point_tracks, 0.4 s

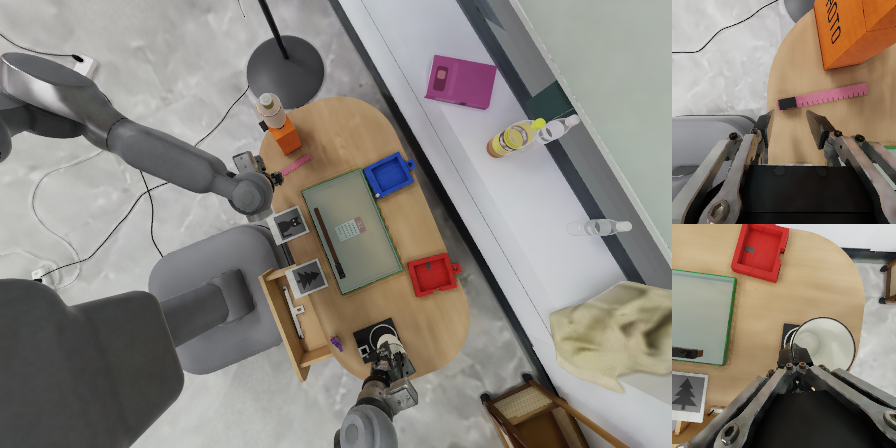R 149 352 689, 31 -8 95, 58 81 -12, 5. L -218 -151 790, -12 -29 95, 94 -35 1, 46. Camera 841, 0 -6 -100
0: (381.7, 371.5, 0.576)
1: (384.2, 340.0, 0.691)
2: (389.4, 347.5, 0.688)
10: (265.2, 184.0, 0.677)
11: (280.2, 175.8, 0.791)
12: (261.9, 182.6, 0.790)

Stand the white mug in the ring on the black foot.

0: (378.9, 375.4, 0.573)
1: (382.7, 343.6, 0.687)
2: (386.9, 349.5, 0.685)
10: (265.2, 184.0, 0.677)
11: (280.3, 175.8, 0.791)
12: (261.9, 182.7, 0.790)
